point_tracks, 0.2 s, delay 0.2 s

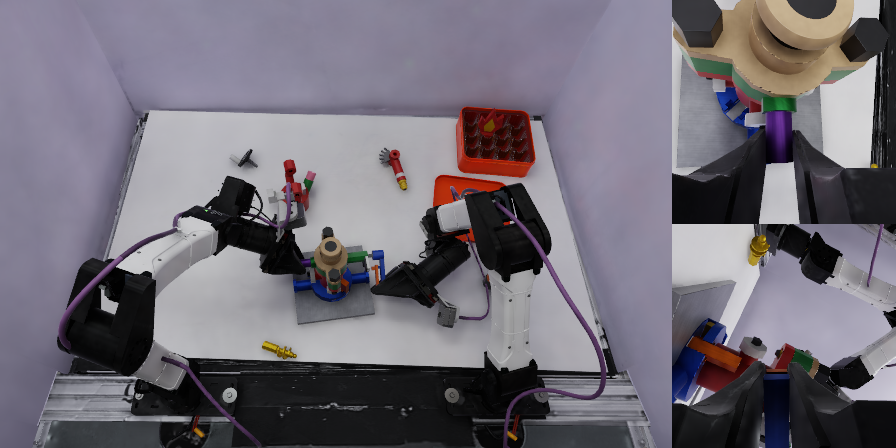R 89 140 940, -78 61 -10, 7 -7 -99, 15. L -71 82 933, 87 29 40, 12 66 -74, 17. Camera 965, 0 -51 -86
0: (423.6, 255.6, 0.952)
1: (377.8, 291.0, 0.957)
2: (380.6, 292.3, 0.923)
10: (245.7, 248.8, 0.885)
11: (301.9, 270.9, 0.919)
12: (300.7, 257.8, 0.947)

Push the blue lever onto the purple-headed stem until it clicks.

0: (422.6, 254.2, 0.953)
1: (378.5, 291.2, 0.951)
2: (380.2, 292.0, 0.931)
10: (245.8, 248.9, 0.885)
11: (301.7, 268.0, 0.926)
12: (301.0, 260.9, 0.940)
